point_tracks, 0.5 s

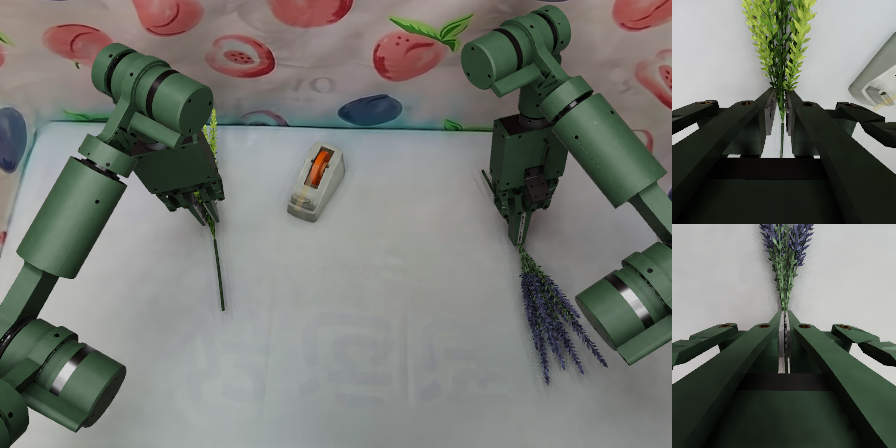R 276 14 995, 10 69 72, -97 23 -8, 1. L -195 -16 992, 10 42 90, 97 -22 0, 11. Camera 921, 0 -46 -89
0: (525.7, 174.8, 0.908)
1: (523.6, 231.6, 0.995)
2: (510.6, 234.8, 0.994)
10: (183.2, 174.9, 0.884)
11: (217.4, 211.1, 0.992)
12: (197.6, 215.6, 0.992)

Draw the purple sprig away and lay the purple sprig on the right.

0: (524.8, 175.8, 0.911)
1: (530.2, 230.4, 0.999)
2: (502.8, 237.3, 0.995)
10: (163.8, 181.4, 0.875)
11: (195.1, 221.3, 0.981)
12: (182.3, 220.3, 0.984)
